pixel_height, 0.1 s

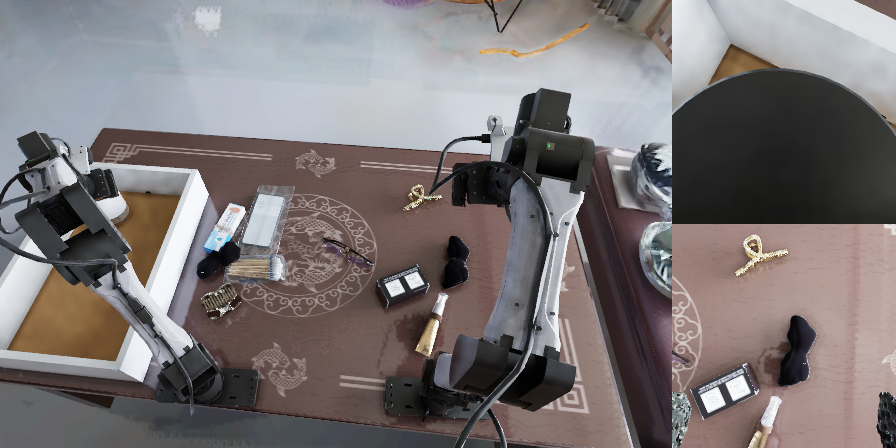R 255 545 427, 3 87 49, 100 0 -6, 94. L -588 761 601, -17 85 50, 94 -1 34, 76. Camera 858, -1 83 55, 100 1 0

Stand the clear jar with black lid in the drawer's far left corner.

R484193313 L092190099508499504460
